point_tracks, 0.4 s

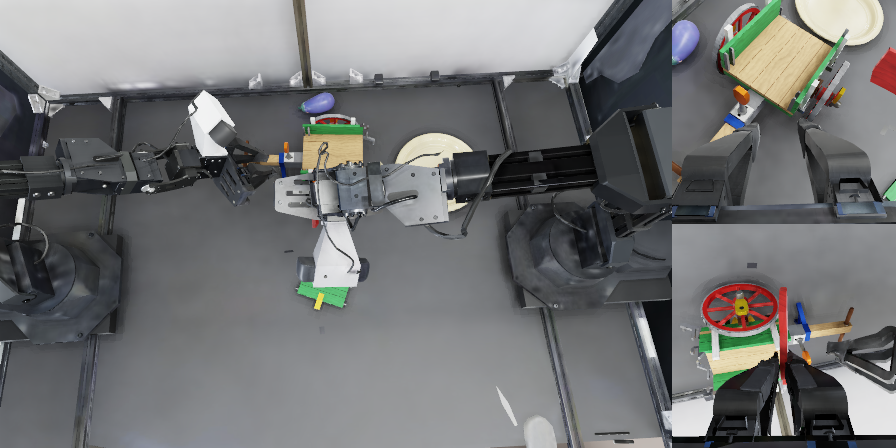R -30 -44 660, -24 -2 97, -97 -1 -24, 4. L -118 -105 733, 72 -16 67, 54 74 -40, 30. Camera 810, -1 -31 -95
0: (334.3, 192.0, 0.543)
1: (324.1, 196.0, 0.663)
2: (309.0, 195.5, 0.657)
10: (203.8, 168.5, 0.652)
11: (275.0, 173.4, 0.723)
12: (261.3, 153.8, 0.743)

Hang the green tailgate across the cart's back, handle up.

0: (334.3, 192.0, 0.543)
1: (322.9, 196.0, 0.662)
2: (310.3, 195.6, 0.658)
10: (207.4, 163.8, 0.653)
11: (277.0, 167.7, 0.727)
12: (260.2, 155.0, 0.753)
